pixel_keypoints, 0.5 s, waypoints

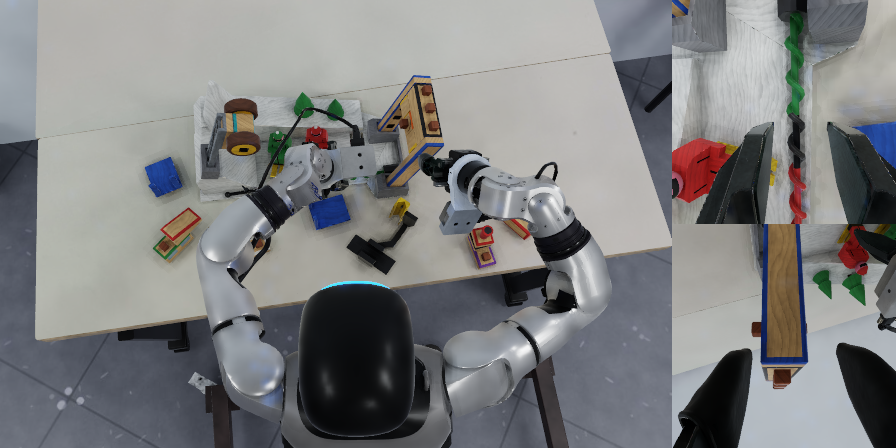R 156 -100 888, -32 -35 88, -95 6 -32, 47. L 12 -88 1024, 37 1 93, 12 99 -6, 30. Camera 1013, 0 -31 -95

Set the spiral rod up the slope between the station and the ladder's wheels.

R642436500621403501580405499 L473405499495449501490403506
